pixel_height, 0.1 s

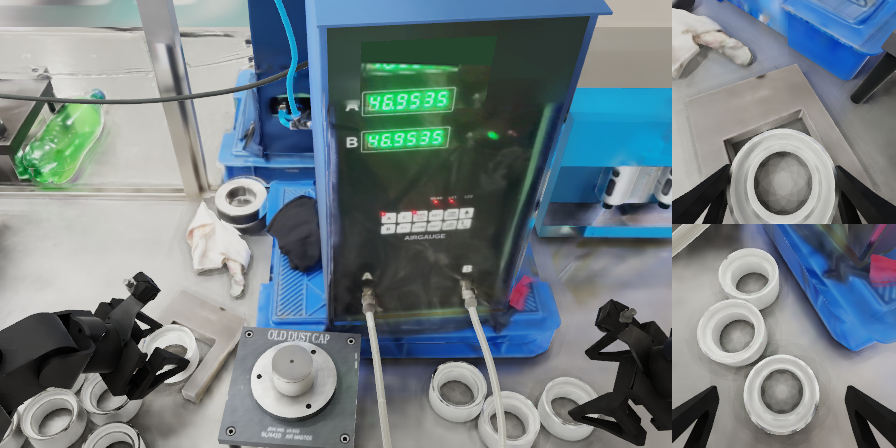R 288 681 386, -60 75 30, 45 1 89, 87. L -230 716 463, 56 69 46, 63 0 -78, 69. Camera 762, -1 72 69, 100 1 0

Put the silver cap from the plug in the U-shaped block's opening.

R588383081500500500501 L167354036498500501459
